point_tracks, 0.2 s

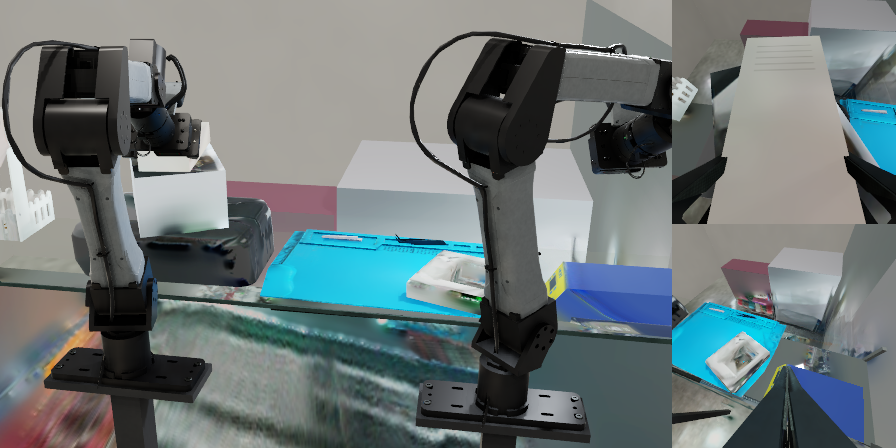R 395 -94 1135, -14 18 97, 99 -5 15, 0. L -286 -123 1313, 3 31 95, 100 0 -3, 80. Camera 580, 0 -93 -36
0: (643.1, 138.2, 1.018)
1: (593.8, 161.4, 1.133)
2: (606.3, 160.9, 1.136)
10: (152.5, 122.4, 1.199)
11: (199.3, 152.6, 1.312)
12: (142.0, 152.7, 1.315)

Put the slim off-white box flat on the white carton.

0: (643.0, 138.1, 1.018)
1: (593.9, 161.4, 1.133)
2: (606.4, 160.9, 1.136)
10: (152.3, 124.9, 1.200)
11: (193.5, 155.7, 1.313)
12: (144.3, 155.5, 1.314)
